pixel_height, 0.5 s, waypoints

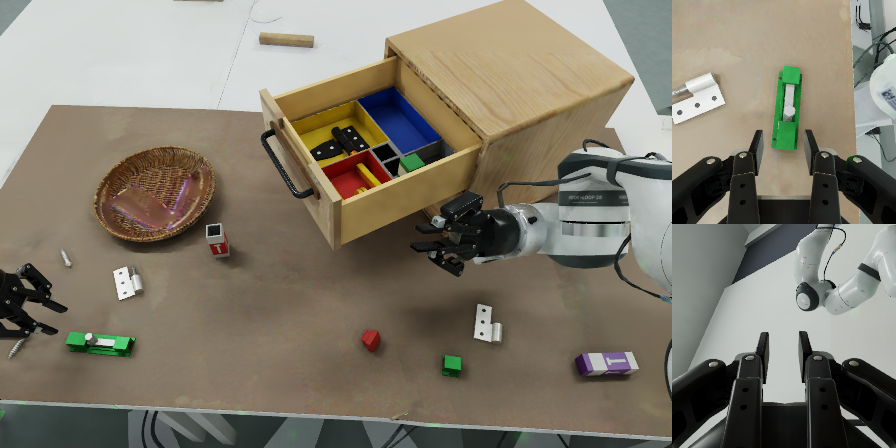R 124 539 351, -87 -38 -32, -15 82 -55, 25. L -511 766 324, 49 87 -6, -1 -7 -100, 41. Camera 862, 0 82 57, 100 0 0

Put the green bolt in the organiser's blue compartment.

R423238324500500500499 L057331062508511498501
